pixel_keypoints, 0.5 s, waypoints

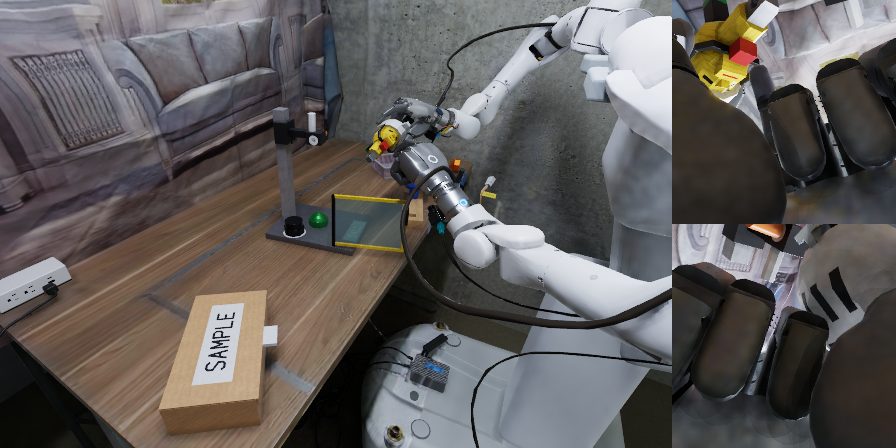R 140 -237 927, -74 67 -5, 62 72 32, 69, tips -52 -122 237, -51 -209 237, -13 -141 136, 7 -140 130, 21 -146 122. L 154 -133 804, -43 4 90, -54 -81 -23, 43, tips -63 144 220, -63 197 221, -25 149 130, -6 151 126, 10 156 118. Camera 546, 0 -86 -51

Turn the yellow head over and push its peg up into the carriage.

R585322499542346499559383497t499501500i500500500 L598408483555403483571439489t500501500i500499500
